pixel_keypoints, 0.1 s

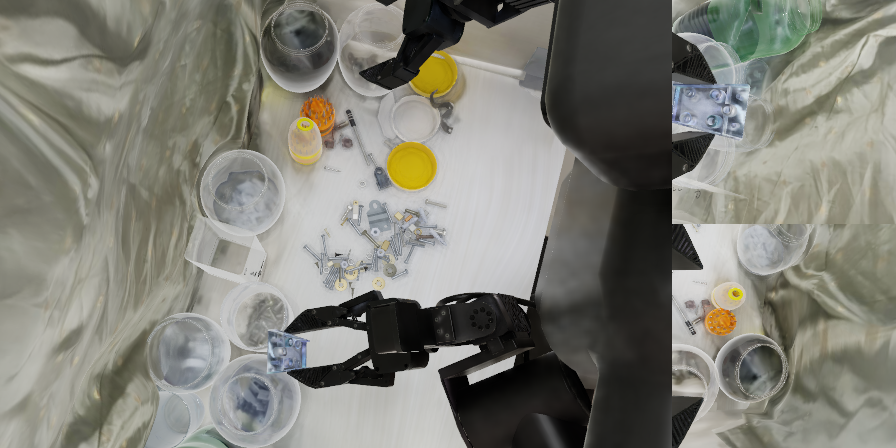R 41 -243 851, -55 6 83, 16 -97 18, 103. L -47 156 782, -86 22 47, -12 -96 24, 43. Camera 1049, 0 -21 -98

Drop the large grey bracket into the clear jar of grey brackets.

L540682500449681486454737492
